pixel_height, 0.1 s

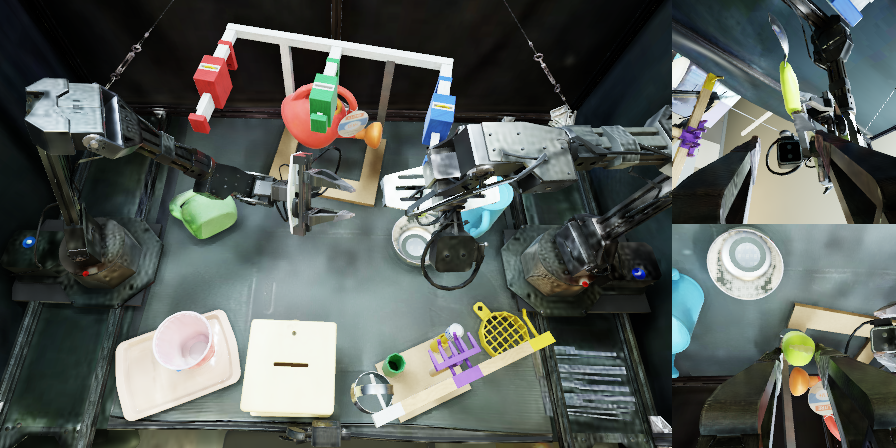R 141 553 312, -5 98 22, -100 -4 -6, 20. L 33 628 362, 93 -25 -27, 1 -72 69, 37. Camera 840, 2 89 45, 100 -2 0

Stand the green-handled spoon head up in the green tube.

R411209289506500503480 L349201215500500499501
